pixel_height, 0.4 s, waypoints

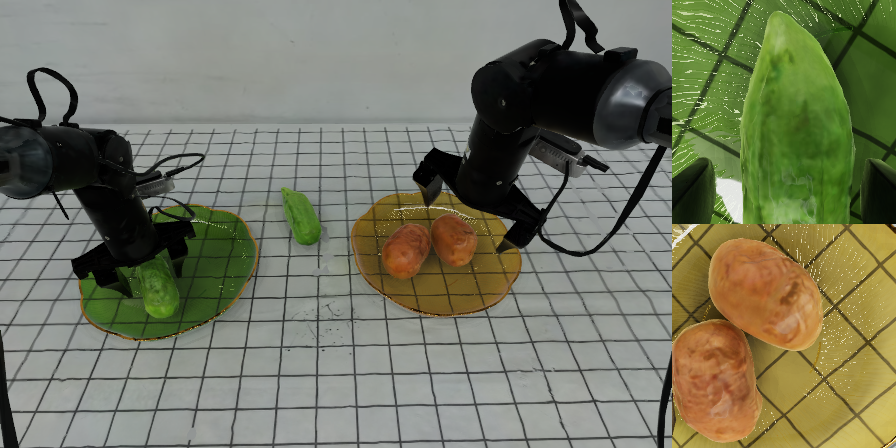R 168 374 383, 7 96 26, 73 13 -67, 101. L -259 467 361, -4 100 7, 86 0 51, 61. Camera 503, 0 71 71, 100 0 0

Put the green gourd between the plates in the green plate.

R468219129500500500501 L148256081511501500501
